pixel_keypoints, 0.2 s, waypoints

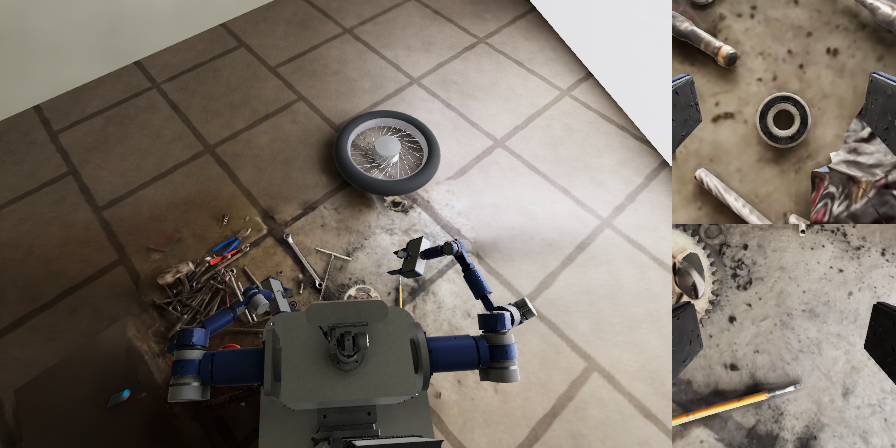R 245 164 1540, -51 26 82, 32 -83 46, 86. L -185 332 1580, 42 28 86, 39 80 -45, 86. Camera 1600, 0 -49 -87

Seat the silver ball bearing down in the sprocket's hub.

R577550500555575500561542500 L442612505461631507453603503
